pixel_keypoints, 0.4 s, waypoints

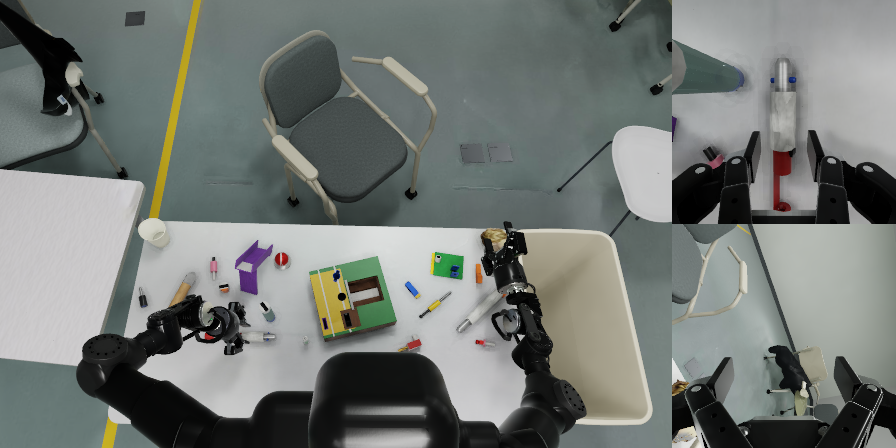R 432 17 1261, -6 -85 52, 33 -51 -80, 87. L -251 304 1299, 25 39 89, -1 92 -40, 43. Camera 1372, 0 -41 -91

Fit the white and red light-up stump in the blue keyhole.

L388651509406683507408645509
